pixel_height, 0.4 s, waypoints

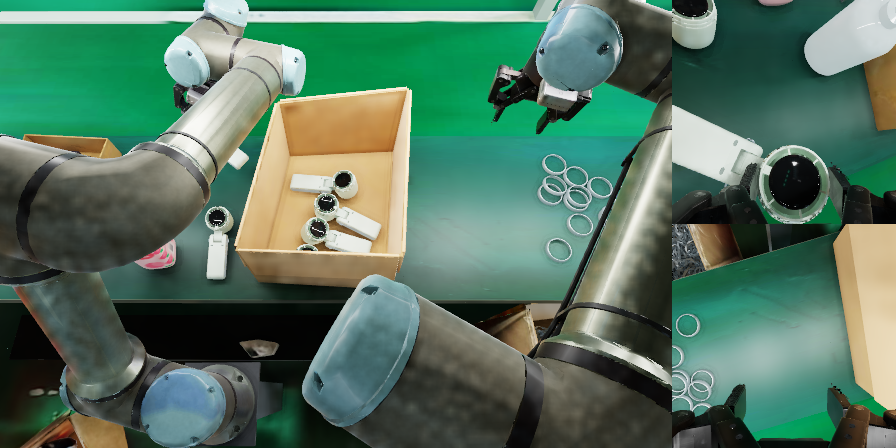R 315 579 429, 0 100 0, -96 0 29, 69. L -320 796 575, -42 89 -18, -90 -37 24, 59. Camera 920, 0 93 38, 100 0 0

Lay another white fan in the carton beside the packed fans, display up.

R518121341500500500499 L193113211499439495460
